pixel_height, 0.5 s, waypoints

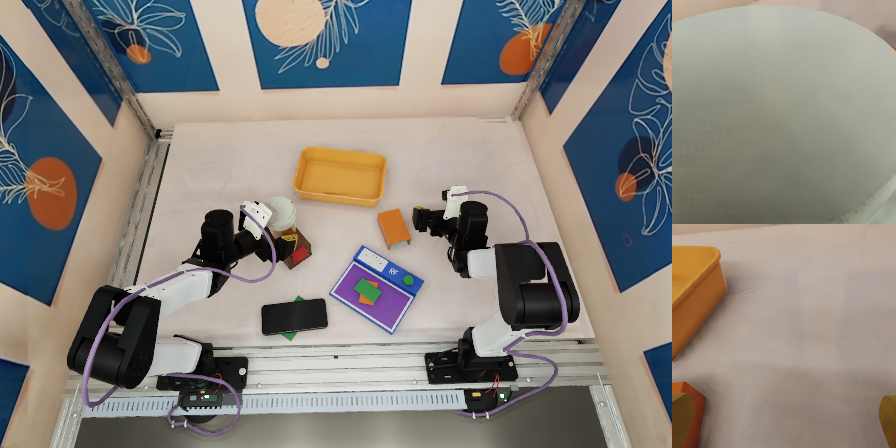R 249 887 563, -21 45 87, 98 15 16, 93. L -152 839 486, 66 39 65, 71 -3 -70, 93. Camera 961, -2 86 51, 100 2 0

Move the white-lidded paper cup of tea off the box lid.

R437209074 L281219138505500499488
